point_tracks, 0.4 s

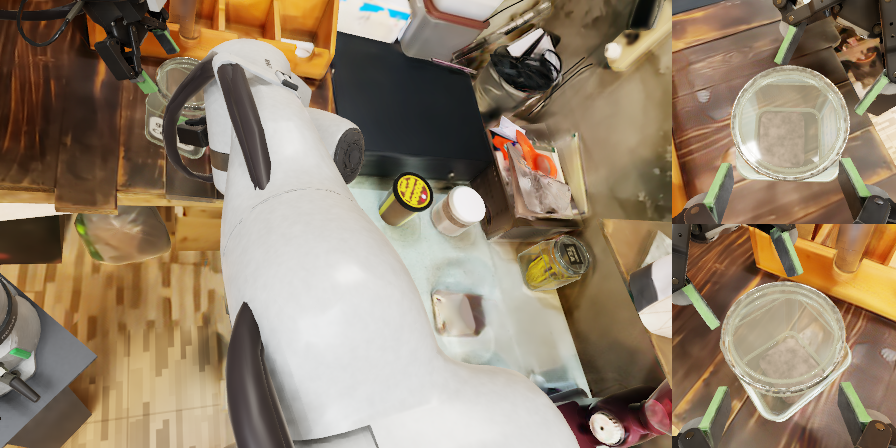R -218 -185 781, -69 -31 65, 71 -46 54, 85. L -282 -249 769, 32 54 78, -18 84 -51, 85. Camera 875, 35 -43 -83
0: (245.6, 124.9, 0.702)
1: (176.3, 123.7, 0.752)
2: (230.7, 102.4, 0.809)
10: (113.5, 5.5, 0.676)
11: (151.5, 94.2, 0.742)
12: (175.2, 50.9, 0.796)

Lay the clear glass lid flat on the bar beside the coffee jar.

0: (254.4, 114.0, 0.700)
1: (184.1, 121.5, 0.750)
2: (235.0, 96.6, 0.807)
10: (115.6, -1.0, 0.686)
11: (146.6, 89.4, 0.745)
12: (178.8, 50.2, 0.802)
